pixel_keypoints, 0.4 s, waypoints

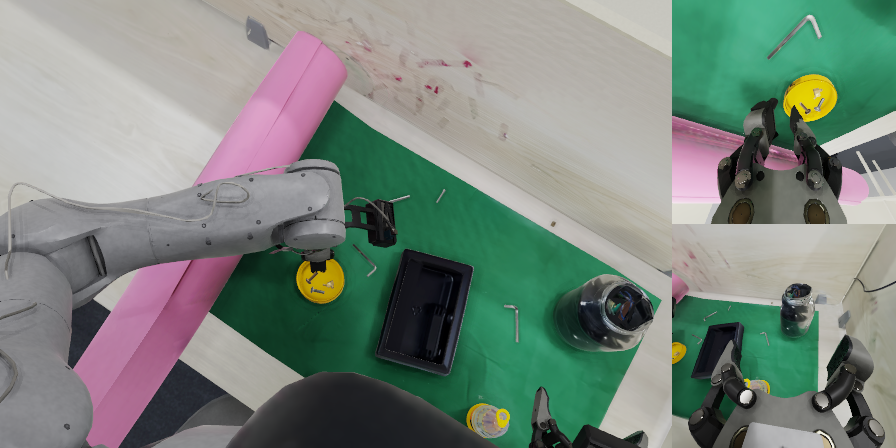R 325 235 787, 38 -76 52, 91 39 -10, 121. L -29 46 1003, 0 28 96, 8 96 -28, 16. Camera 1019, 0 -27 -96

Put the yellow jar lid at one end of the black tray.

L481517516483559515483533513
